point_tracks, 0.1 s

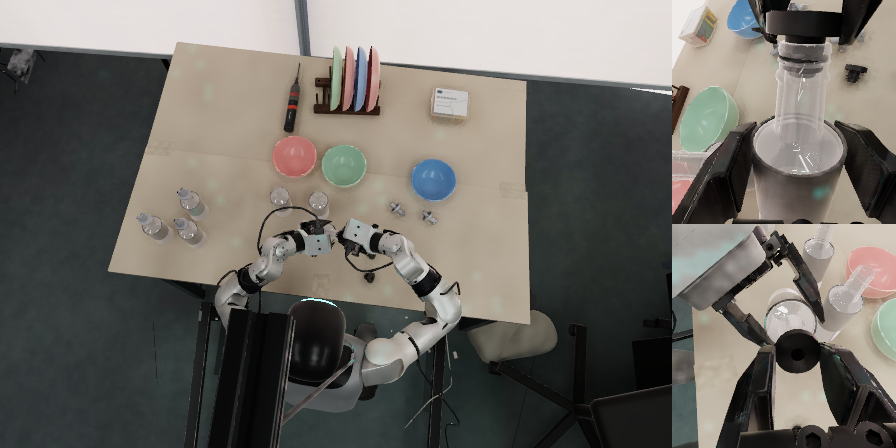R 20 30 1231, -73 -13 67, 36 -91 22, 28. L -17 24 1286, 73 -19 65, 10 98 17, 53. Camera 1367, 0 -29 -96
0: (382.4, 243.6, 1.151)
1: (340.7, 244.8, 1.226)
2: (347.5, 227.3, 1.236)
10: (293.3, 243.0, 1.207)
11: (331.1, 246.6, 1.292)
12: (328.2, 219.4, 1.279)

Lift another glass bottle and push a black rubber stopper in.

0: (379.6, 243.5, 1.158)
1: (339.2, 242.6, 1.234)
2: (344.3, 229.4, 1.242)
10: (293.4, 243.2, 1.207)
11: (331.1, 245.0, 1.291)
12: (328.7, 221.8, 1.280)
